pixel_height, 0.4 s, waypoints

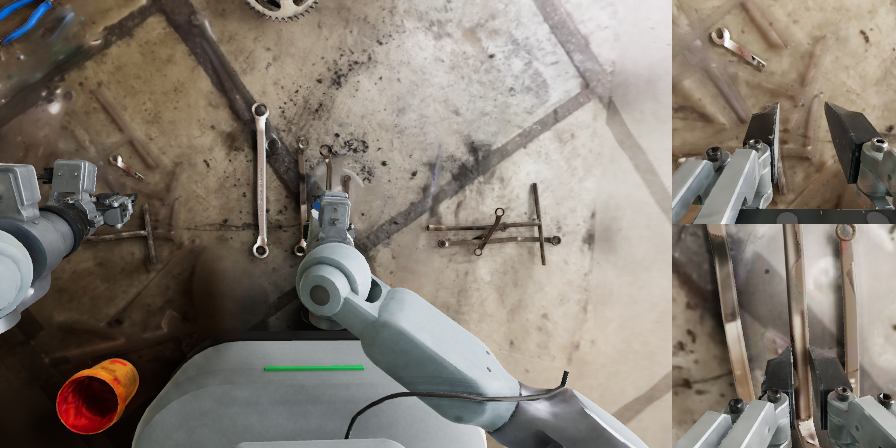R 27 748 -19, 1 97 24, 100 1 -7, 12. L -321 637 21, 1 96 28, 100 0 -2, 30. Camera 789, 6 100 -4, 100 -6 0

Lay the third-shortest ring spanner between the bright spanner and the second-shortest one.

R328218015500500499488 L125196152500500500501
